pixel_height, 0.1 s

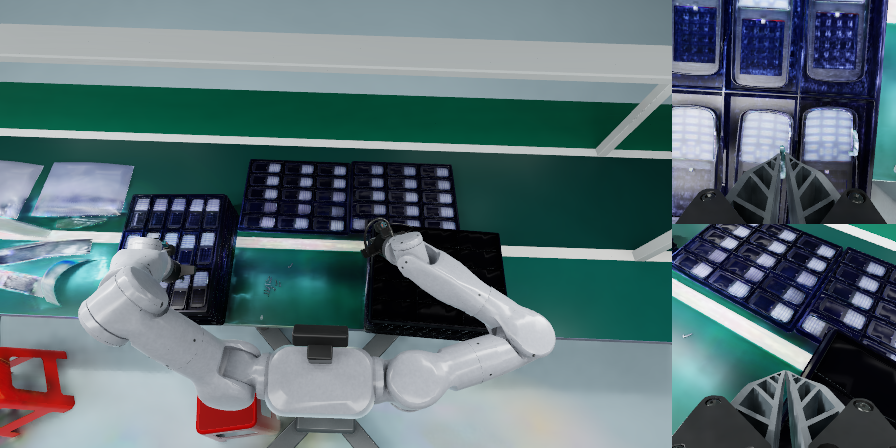R 126 1059 494, -27 80 54, 89 0 45, 0. L -470 1132 390, -1 99 15, 100 0 6, 3. Camera 1338, 1 89 46, 100 -1 0

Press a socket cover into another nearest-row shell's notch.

R373240279500500500500 L183279204500500500497
